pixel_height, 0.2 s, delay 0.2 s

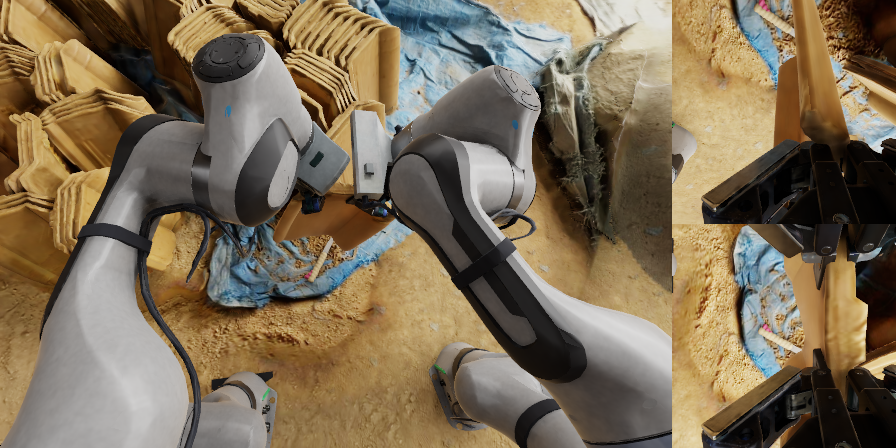R 32 601 246, -50 87 -3, -5 0 100, 9. L -32 576 243, 19 98 2, -12 0 99, 10. Camera 1015, 0 95 30, 100 0 0

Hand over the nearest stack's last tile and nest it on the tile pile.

R354194428500499500491 L316194434500499502491
